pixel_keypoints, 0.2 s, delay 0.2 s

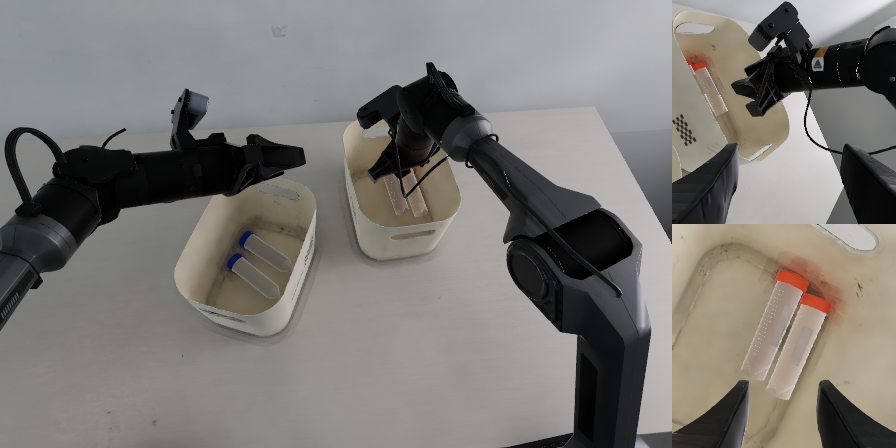R 124 -107 752, 5 22 98, 81 -58 9, 40. L -70 -81 553, 84 -18 51, 51 -8 -86, 61. Camera 733, 0 -52 -85

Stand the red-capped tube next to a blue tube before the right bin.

R572374528556427525580402521 L356424495463398493440415489
